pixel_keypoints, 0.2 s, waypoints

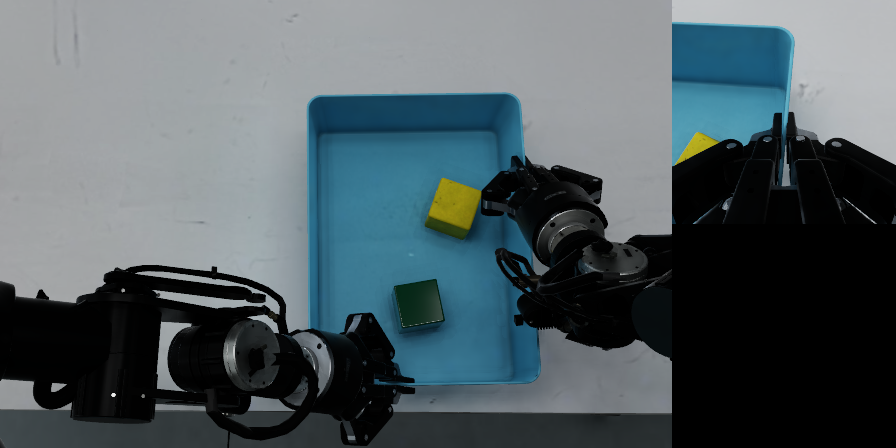R 205 -63 972, -11 -46 88, 99 -9 7, 6. L 68 168 910, 61 23 75, 5 -97 26, 6. Camera 1056, 0 -25 -97

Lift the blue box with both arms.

R710458498661392498677388498 L503727494573719496574748498
